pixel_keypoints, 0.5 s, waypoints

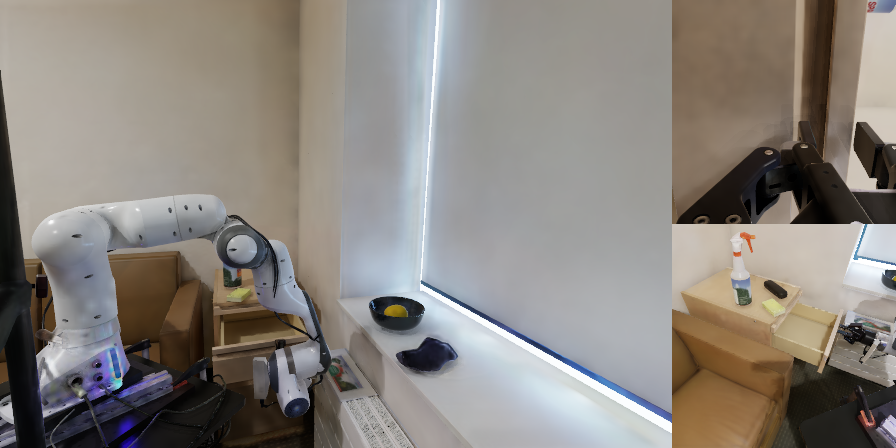R -215 454 1225, -32 -14 94, 3 -99 -14, 36. Camera 542, 2 -99 -14

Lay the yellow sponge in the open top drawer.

R448697487442687487442665491
